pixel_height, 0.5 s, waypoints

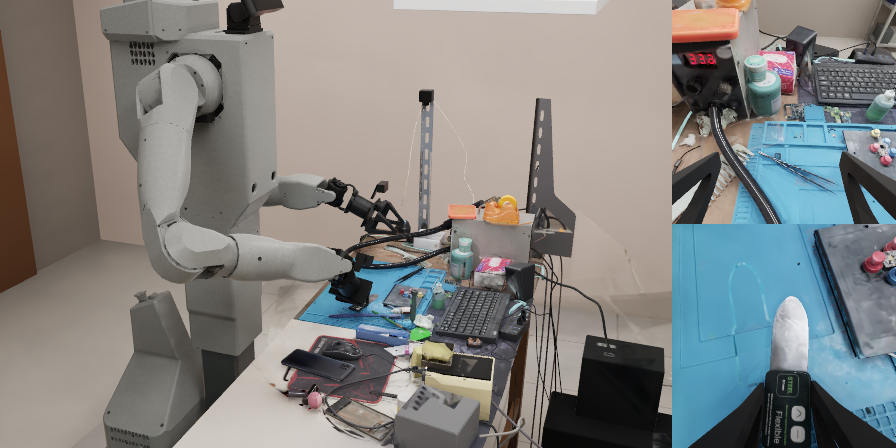R 64 878 1795, 31 75 58, 85 6 -53, 35. L 177 748 2026, 86 39 -31, -34 -2 -94, 89. Camera 894, 0 34 94, 100 0 0

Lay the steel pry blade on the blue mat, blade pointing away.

R359292041505520502494 L396227144
